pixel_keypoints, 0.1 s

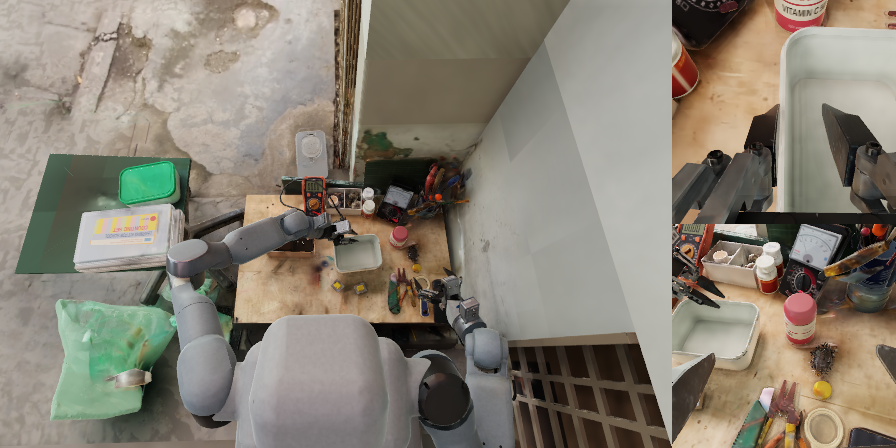R 291 153 1094, -27 -52 81, 95 -29 13, 101. L 77 52 1323, 73 17 66, 14 91 -38, 28. Camera 1337, 0 -35 -94

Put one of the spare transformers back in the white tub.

L494522465519539467516517471
